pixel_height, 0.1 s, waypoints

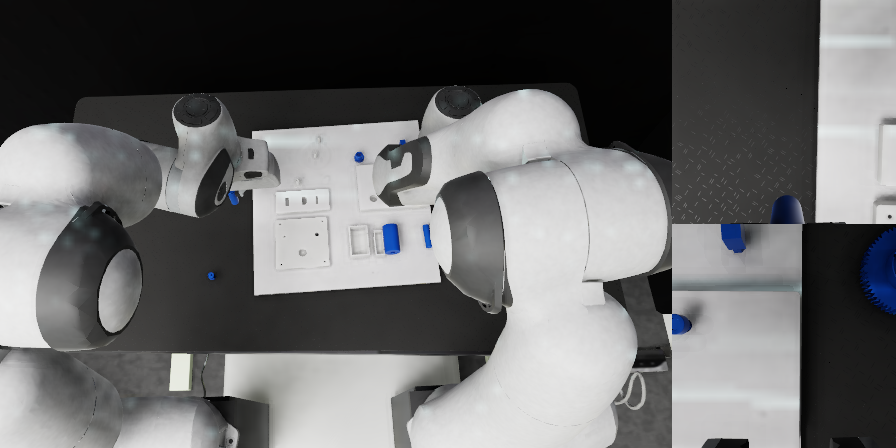R 177 967 462, 0 100 2, 100 0 8, 30. L -219 939 422, -2 100 -2, 100 2 10, 15. Camera 1057, -1 94 35, 100 1 0

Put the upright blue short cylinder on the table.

R413159075498503501501 L208203087501502498485
